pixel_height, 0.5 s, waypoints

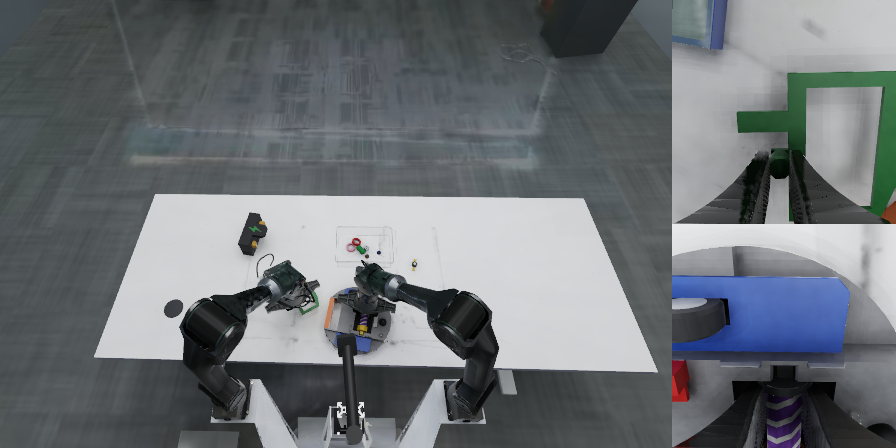R 64 1016 330, -1 100 -6, 98 -1 -20, 19. L -147 1010 360, -7 99 8, 87 2 49, 11. Camera 1059, -2 85 53, 100 2 0

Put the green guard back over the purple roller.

R365313040506501499481 L294301060501500498489
